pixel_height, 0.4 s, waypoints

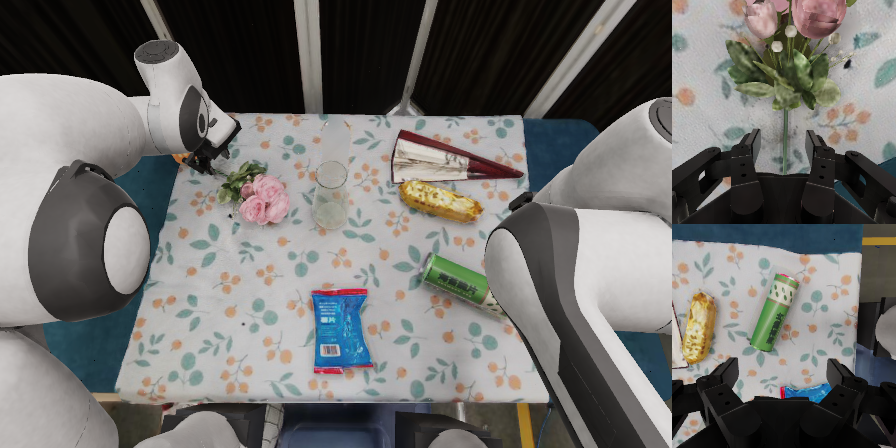R 270 549 161, 2 100 -1, -6 -1 -100, 85. L -280 779 473, 0 100 -1, -53 -1 -85, 45. Camera 854, 0 93 37, 100 -1 0

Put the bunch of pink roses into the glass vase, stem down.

L226175024500499501501
